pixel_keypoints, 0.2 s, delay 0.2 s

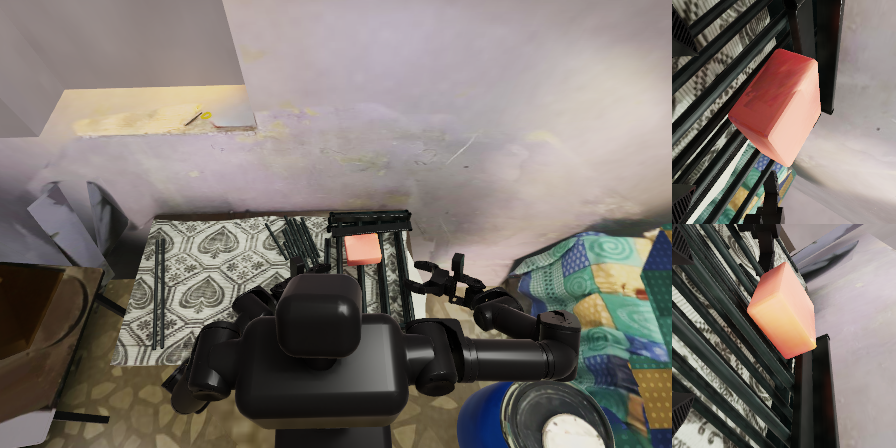R 237 162 1244, -85 -24 47, 52 -45 72, 94. L 21 170 1246, 85 -27 46, 53 45 -72, 94. Camera 1249, -2 -51 -86

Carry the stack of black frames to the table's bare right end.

R614579473572576474585549475 L468588485508584484490557486
